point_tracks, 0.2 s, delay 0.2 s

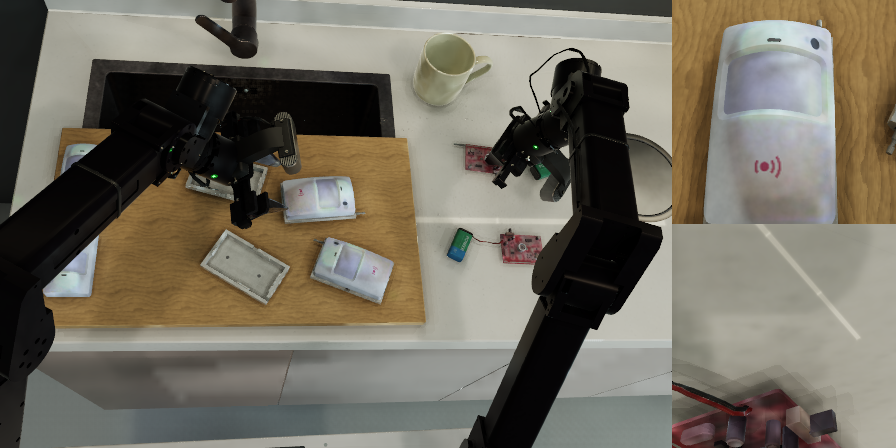R 257 -111 1008, -37 17 91, -57 73 -37, 12. L -86 -56 873, 58 23 78, 15 91 -39, 70. Camera 862, 12 -40 -91
0: (542.9, 133.4, 0.899)
1: (497.7, 149.3, 1.014)
2: (488.4, 162.7, 1.002)
10: (212.5, 157.5, 0.780)
11: (278.6, 213.1, 0.856)
12: (271.5, 156.9, 0.891)

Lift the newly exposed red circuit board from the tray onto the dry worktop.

0: (542.2, 134.5, 0.901)
1: (495.3, 153.5, 1.014)
2: (489.5, 161.8, 1.006)
10: (213.6, 156.8, 0.776)
11: (281.2, 212.5, 0.850)
12: (274.4, 156.4, 0.885)
